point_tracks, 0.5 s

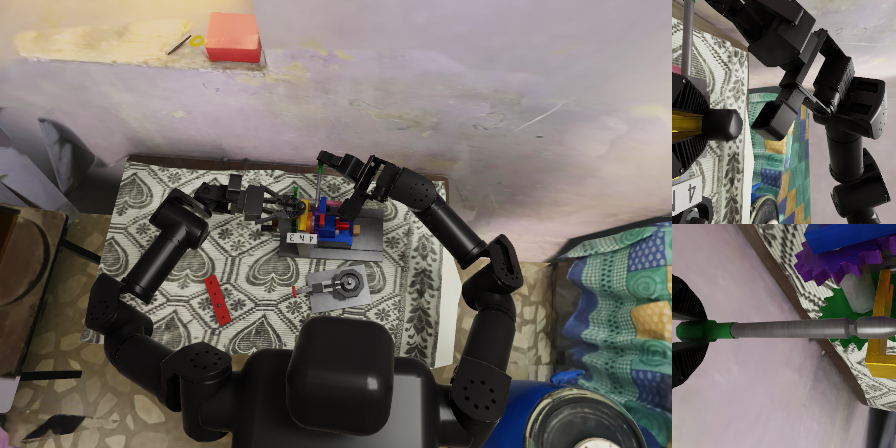R -33 -186 1199, -67 -37 64, -57 -29 -77, 17. L -95 -36 1113, 97 13 20, -6 95 -30, 12. Camera 1243, 1 -32 -95
0: (354.0, 170.2, 1.122)
1: (328.0, 160.6, 1.214)
2: (320.2, 155.2, 1.185)
10: (253.1, 203.5, 1.088)
11: (299.0, 215.8, 1.108)
12: (300.2, 204.2, 1.118)

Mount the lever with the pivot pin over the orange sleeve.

0: (354.0, 170.3, 1.122)
1: (326.2, 159.4, 1.207)
2: (322.0, 156.5, 1.192)
10: (254.1, 205.5, 1.100)
11: (299.7, 215.6, 1.122)
12: (300.4, 208.4, 1.128)
